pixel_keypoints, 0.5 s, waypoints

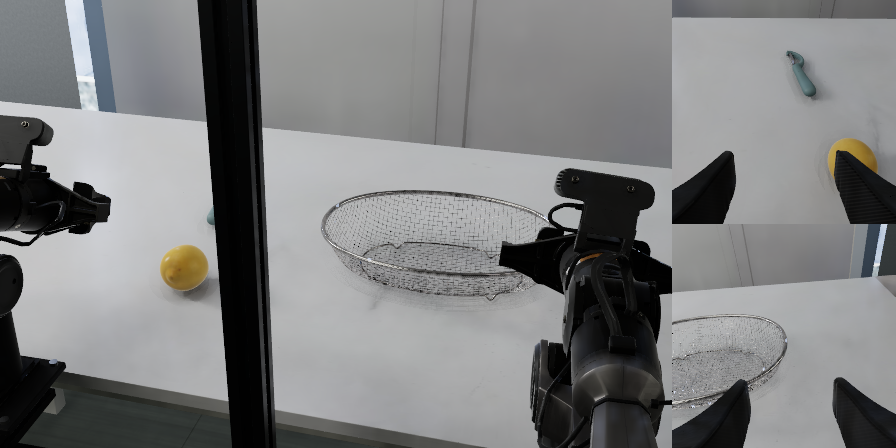R 248 25 828, 20 -19 96, 97 15 -18, 52. L -300 -25 966, 31 -3 95, 94 13 -30, 63. Camera 578, 0 -88 -47

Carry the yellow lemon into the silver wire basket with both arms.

R721489549678496540696496556 L189424518284462514226480510
